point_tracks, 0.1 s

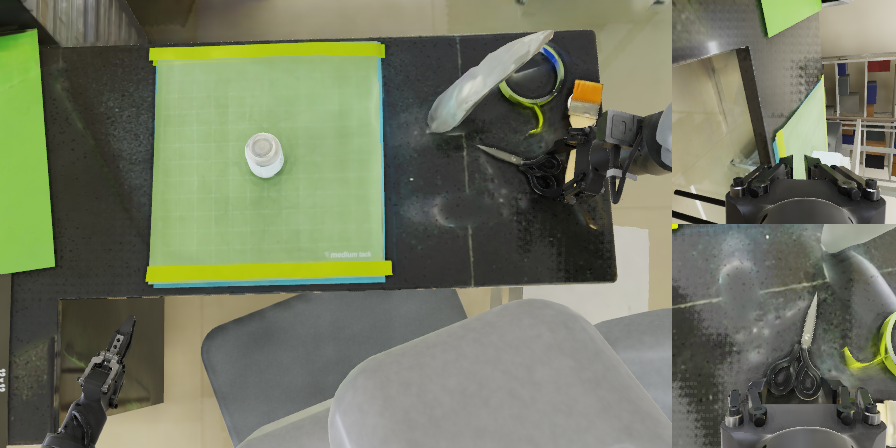R 314 -75 1232, -34 12 93, 13 -98 17, 61. L -283 137 1148, 29 -83 48, 11 -48 -87, 15. Camera 1215, 0 -17 -99
0: (601.1, 157.9, 1.120)
1: (547.1, 200.3, 1.225)
2: (551.7, 146.8, 1.239)
10: (92.5, 405.4, 1.090)
11: (128.7, 319.4, 1.133)
12: (131.5, 328.7, 1.163)

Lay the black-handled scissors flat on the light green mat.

0: (603.2, 156.6, 1.114)
1: (549.2, 192.9, 1.221)
2: (552.7, 152.1, 1.232)
10: (92.5, 405.4, 1.090)
11: (128.7, 319.3, 1.133)
12: (131.5, 328.8, 1.164)
